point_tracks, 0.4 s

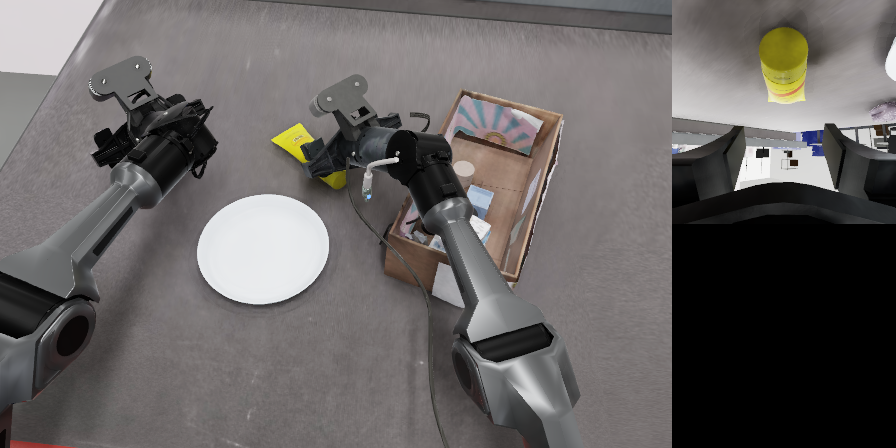R -16 -131 863, -50 -22 84, -79 50 -35, 69. L -296 -141 833, -53 -18 83, -77 52 -38, 83. Camera 704, 0 -59 -81
0: (368.5, 147.0, 0.763)
1: (348.4, 126.4, 0.879)
2: (301.8, 152.4, 0.848)
10: (158.1, 133.1, 0.733)
11: (104.5, 145.4, 0.813)
12: (167.4, 113.9, 0.852)

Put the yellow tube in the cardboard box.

0: (364.5, 161.1, 0.791)
1: (346.3, 142.0, 0.909)
2: (300.6, 167.0, 0.876)
10: (158.2, 132.9, 0.733)
11: (104.1, 145.5, 0.813)
12: (167.8, 113.6, 0.852)
